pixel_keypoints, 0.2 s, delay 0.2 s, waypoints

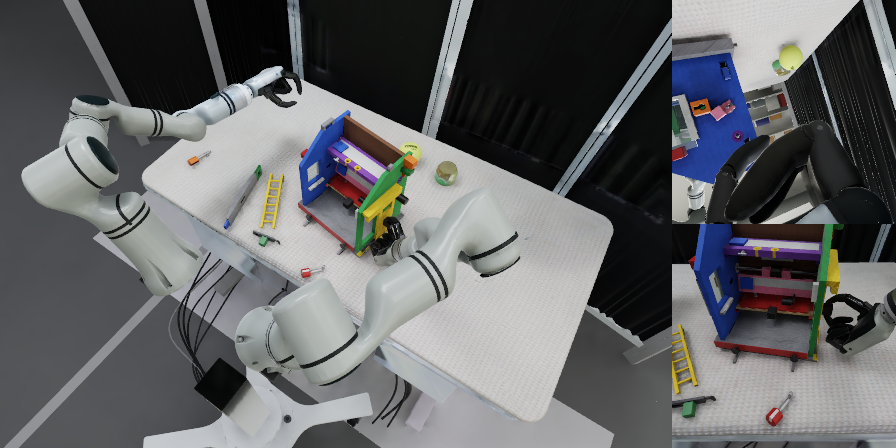R 133 -6 1084, 10 -84 54, 1 54 84, 25, tips -16 97 109, -32 119 134, -29 87 77, -41 86 60, -60 81 54. L -103 -338 1162, 91 39 11, 36 -90 24, 26, tips 16 94 111, 41 116 138, 36 84 80, 48 85 63, 64 81 53. Camera 976, 0 -55 -83

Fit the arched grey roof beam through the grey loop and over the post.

R550562498554489495551507501m500500500 L420284499466301501458325500t500500499i500499500l500500500
